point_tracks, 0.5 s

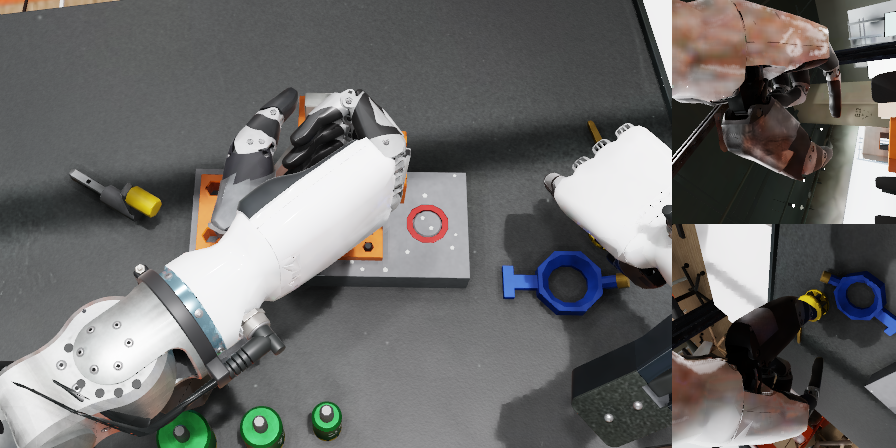R 198 4 747, 9 16 98, -64 -75 18, 48, tips 11 73 185, 0 137 184, -11 82 116, -28 85 117, -46 87 119. L -6 -76 592, 2 -83 56, -100 -2 0, 35, tips 6 -77 185, -4 -129 181, -16 -83 118, -33 -83 117, -51 -87 118. Camera 769, 0 -39 -92
0: (621.5, 201.0, 0.629)
1: (621.3, 262.8, 0.740)
2: (560.9, 196.8, 0.753)
3: (0.011, 0.073, 0.185)
4: (0.000, 0.137, 0.184)
5: (-0.011, 0.082, 0.116)
6: (-0.028, 0.085, 0.117)
7: (-0.046, 0.087, 0.119)
10: (320.7, 267.9, 0.525)
11: (281.2, 99.9, 0.592)
12: (370.1, 101.8, 0.592)
13: (0.006, -0.077, 0.185)
14: (-0.004, -0.129, 0.181)
15: (-0.016, -0.083, 0.118)
16: (-0.033, -0.083, 0.117)
17: (-0.051, -0.087, 0.118)

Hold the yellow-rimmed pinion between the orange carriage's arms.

0: (620.8, 201.5, 0.656)
1: (653.5, 247.3, 0.762)
2: (580.9, 184.5, 0.780)
3: (0.011, 0.074, 0.185)
10: (319.9, 268.7, 0.526)
11: (274.8, 101.2, 0.593)
12: (374.6, 103.2, 0.593)
13: (0.006, -0.078, 0.185)
